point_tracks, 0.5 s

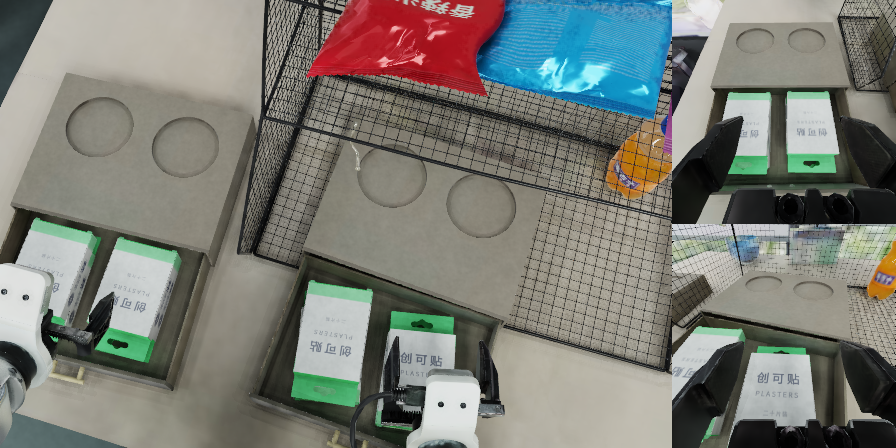R 105 131 847, 5 -78 62, 100 5 -1, 81. L -268 66 833, 20 -53 82, 97 23 -9, 81. Camera 934, 0 -35 -94
0: (441.5, 463.9, 0.773)
1: (388.6, 348.5, 0.848)
2: (487.3, 354.1, 0.847)
10: (6.7, 370.3, 0.734)
11: (117.3, 302.0, 0.828)
12: (22.8, 277.7, 0.837)

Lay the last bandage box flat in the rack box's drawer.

0: (521.2, 477.5, 0.754)
1: (465.2, 353.6, 0.825)
2: (567.2, 364.1, 0.823)
10: (6.7, 370.3, 0.734)
11: (117.6, 302.1, 0.828)
12: (22.4, 277.6, 0.837)
